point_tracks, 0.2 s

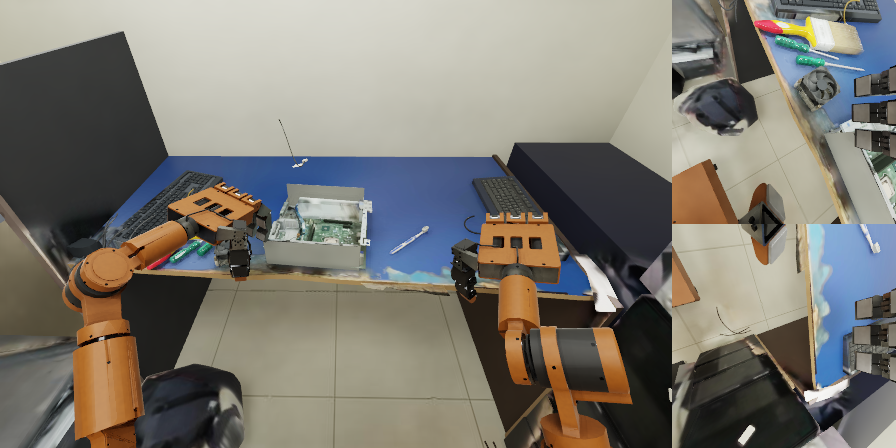R 322 129 681, 4 87 48, -97 16 -20, 107, tips -130 -33 146, -217 -156 117, -193 -187 114, -165 -213 102. L -230 86 748, -19 91 38, -43 -42 80, 114, tips -132 41 142, -209 172 111, -182 200 111, -152 225 99. Base. Camera 670, -1 -78 -62
0: (498.4, 236.1, 0.623)
1: (512.6, 278.5, 0.694)
2: (460.5, 290.4, 0.668)
3: (-0.130, -0.033, 0.146)
4: (-0.217, -0.156, 0.117)
5: (-0.193, -0.187, 0.114)
6: (-0.165, -0.213, 0.102)
10: (241.8, 213.8, 0.703)
11: (232.8, 247.1, 0.802)
12: (243.5, 276.9, 0.695)
13: (-0.132, 0.041, 0.142)
14: (-0.209, 0.172, 0.111)
15: (-0.182, 0.200, 0.111)
16: (-0.152, 0.225, 0.099)
base: (0.000, 0.000, 0.000)

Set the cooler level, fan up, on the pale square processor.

0: (498.6, 236.1, 0.623)
1: (512.6, 278.7, 0.694)
2: (460.8, 290.4, 0.668)
4: (-0.216, -0.156, 0.117)
5: (-0.192, -0.187, 0.115)
10: (241.9, 213.9, 0.703)
11: (232.9, 247.2, 0.802)
12: (243.5, 276.9, 0.695)
13: (-0.132, 0.040, 0.142)
15: (-0.182, 0.201, 0.110)
16: (-0.153, 0.225, 0.099)
base: (0.010, 0.002, 0.007)
